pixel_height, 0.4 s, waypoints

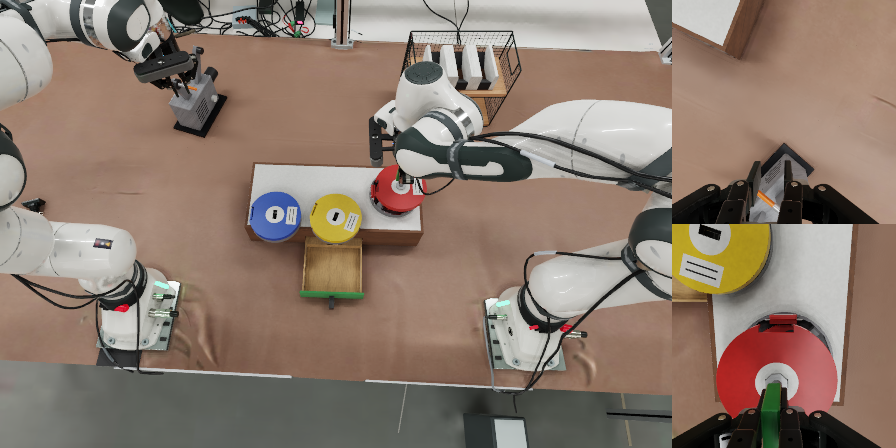R 183 903 526, 6 100 -3, 1 3 100, 14. L -394 819 736, 0 100 -1, -92 0 -39, 26. Camera 1116, 1 92 40, 100 -1 0

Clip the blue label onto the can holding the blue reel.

R398179196504500499487 L181090296500500500499
